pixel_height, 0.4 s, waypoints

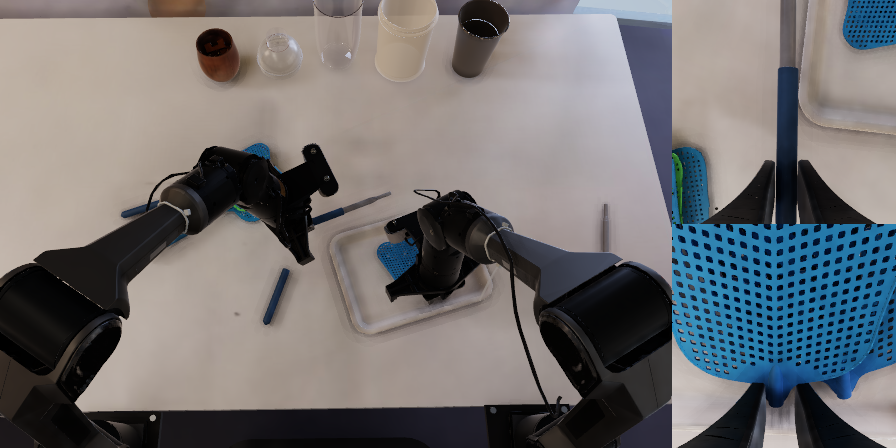R 160 842 223, 8 98 -18, 92 -1 38, 15. L -47 773 314, 31 94 11, 39 -2 -92, 13. Camera 858, 0 93 38, 100 0 0

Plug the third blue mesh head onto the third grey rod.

R436291026502502501485 L303223085500500500487
